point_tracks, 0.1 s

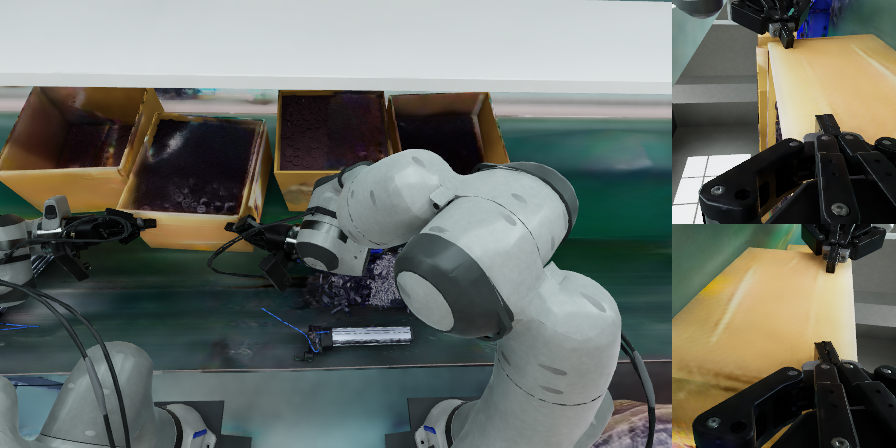R -251 7 911, -92 -20 33, -19 -52 -83, 0. L -443 -2 913, 96 -13 24, -14 52 84, 1. Camera 942, 3 -50 -87
0: (274.8, 237.4, 0.872)
1: (232.7, 229.1, 0.920)
2: (229.2, 224.8, 0.903)
10: (94.8, 229.9, 0.884)
11: (151.9, 225.4, 0.922)
12: (149.6, 220.9, 0.904)

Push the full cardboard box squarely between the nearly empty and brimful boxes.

0: (276.2, 229.3, 0.872)
1: (234.5, 220.0, 0.921)
2: (231.1, 215.5, 0.903)
10: (94.9, 223.1, 0.883)
11: (151.9, 217.1, 0.921)
12: (149.5, 212.6, 0.905)
